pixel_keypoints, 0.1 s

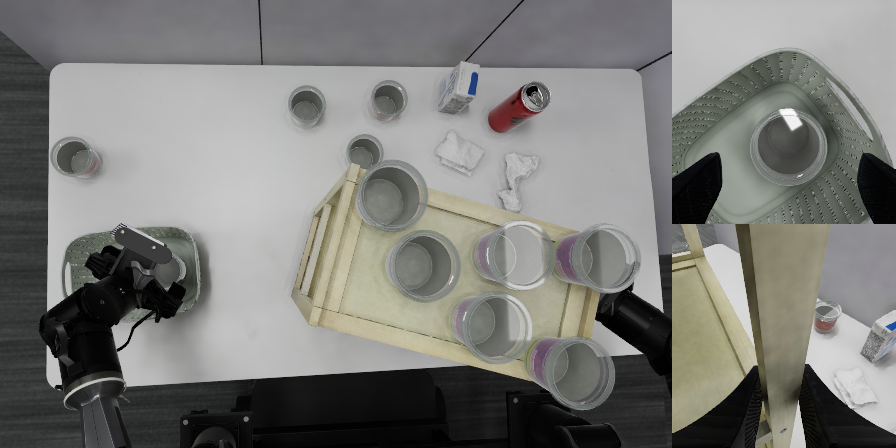R 279 36 697, -71 -58 39, 67 -73 14, 21. L -289 76 773, 1 -15 99, 85 52 7, 83. Camera 935, 11 -8 -99

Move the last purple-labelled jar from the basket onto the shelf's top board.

R772618500686551500702523499 L284605515349597512291545513
